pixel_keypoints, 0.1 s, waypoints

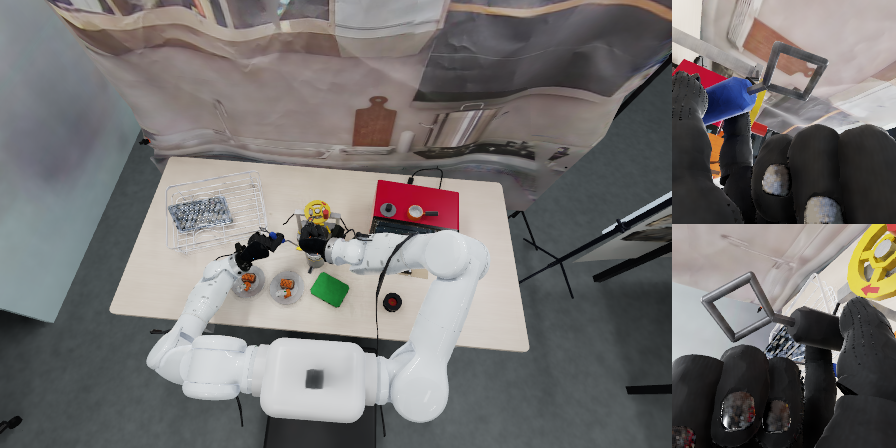R -84 14 1134, 2 -43 90, 100 7 1, 16, tips 1 -140 190, 6 -166 183, -4 -127 90, 6 -125 86, 10 -127 69. L -218 48 1233, 42 -42 80, 62 -51 -59, 18, tips -20 143 189, -16 164 178, -11 134 94, -1 132 79, 10 126 67. Camera 1305, 1 -46 -89

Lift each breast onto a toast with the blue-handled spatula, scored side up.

R472535510472509509478509509t498499500i499498501l500500500 L421543500443518504439521496t500501500i500500500r500500500
